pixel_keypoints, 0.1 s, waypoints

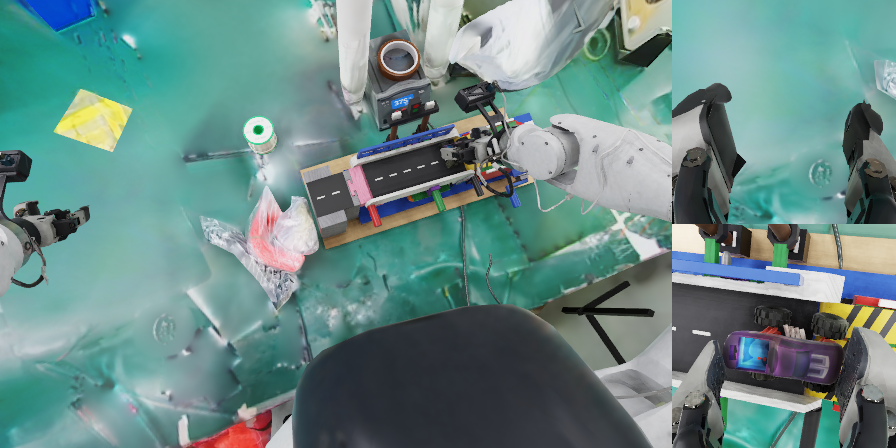R 252 -159 965, -43 -17 89, 86 -37 34, 76. L -457 -15 783, -3 -29 96, 100 -8 1, 66. Camera 1044, 0 -22 -98

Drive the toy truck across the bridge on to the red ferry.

R673386505614392507648373503 L185522501253485501205490501
